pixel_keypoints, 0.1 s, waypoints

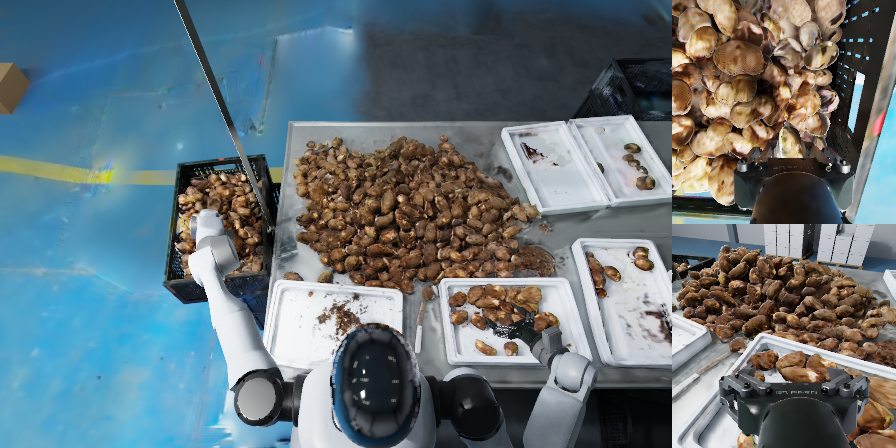R 531 282 1277, -29 -36 89, 93 -34 17, 102. L -518 140 1555, -31 46 83, 8 89 -46, 35. Camera 1402, -2 -50 -86

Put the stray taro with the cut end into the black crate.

L373536510372557515372550505
